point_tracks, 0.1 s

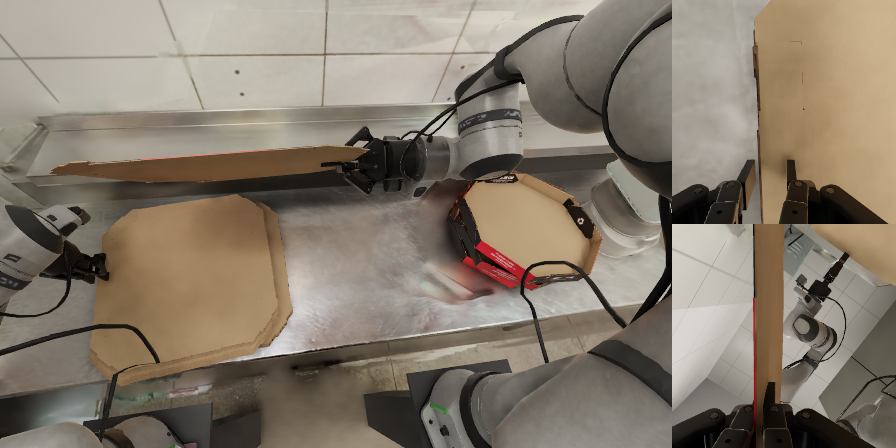R -16 -116 586, -99 7 -14, 6 99 9, 3. L -588 130 762, 0 48 88, 98 -19 10, 30. Camera 833, 7 -47 -88
0: (388.8, 160.2, 0.603)
1: (327.3, 156.6, 0.585)
2: (328.0, 168.8, 0.587)
10: (59.1, 258.2, 0.657)
11: (108.1, 274.6, 0.765)
12: (86.6, 278.8, 0.760)

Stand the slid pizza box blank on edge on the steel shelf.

0: (354.1, 129.7, 0.605)
1: (291.9, 126.4, 0.592)
2: (292.6, 136.1, 0.588)
10: (60.3, 258.3, 0.660)
11: (108.6, 274.1, 0.768)
12: (87.2, 278.5, 0.763)
